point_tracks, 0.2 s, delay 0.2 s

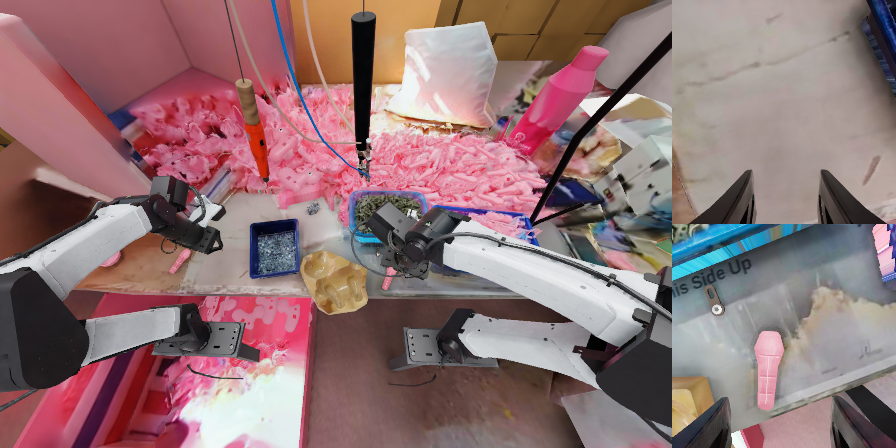R 168 96 595, 13 27 95, 93 30 -22, 54. L -349 57 665, 9 34 94, 95 25 -18, 36. Camera 663, -2 -57 -82
0: (409.9, 254.8, 0.480)
1: (387.9, 256.9, 0.603)
2: (416.6, 266.7, 0.587)
10: (183.7, 230.9, 0.552)
11: (221.8, 246.5, 0.660)
12: (204.9, 241.3, 0.670)

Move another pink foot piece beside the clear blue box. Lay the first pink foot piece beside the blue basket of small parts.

0: (398.0, 269.3, 0.499)
1: (382.3, 269.0, 0.621)
2: (406.6, 279.6, 0.603)
10: (154.6, 238.7, 0.542)
11: (201.9, 249.1, 0.650)
12: (184.1, 242.5, 0.664)
